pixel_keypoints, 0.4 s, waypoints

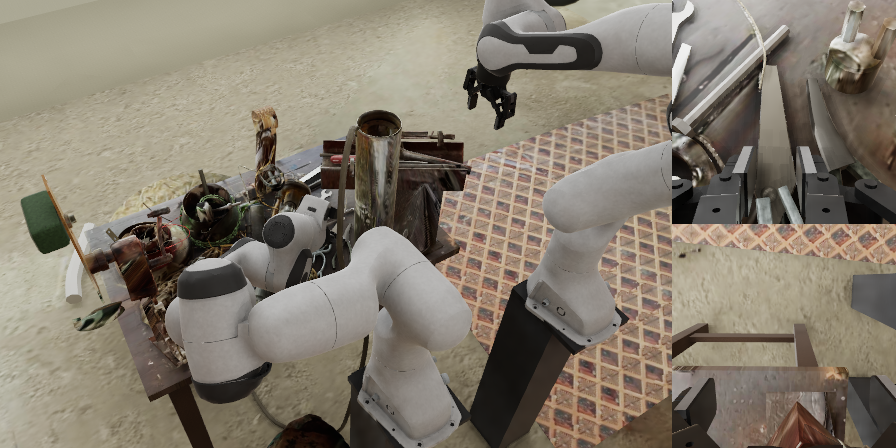R 350 -254 1388, 3 67 74, 52 62 -58, 85. L -16 30 1516, 31 4 95, 89 33 -31, 23. Camera 1150, -1 -68 -73

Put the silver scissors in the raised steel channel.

L478515498498519500491516496
